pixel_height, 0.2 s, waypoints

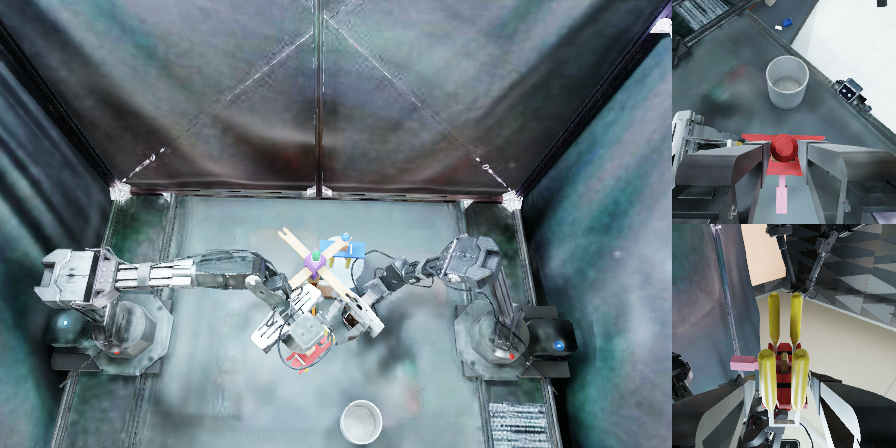R 25 1056 228, -69 -26 -67, 70 0 -72, 35. L -26 935 183, 41 81 -42, -71 -1 -71, 19. Camera 1228, 3 90 43, 100 -3 0

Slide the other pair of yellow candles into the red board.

R330336172500499497465 L307344294500499500481
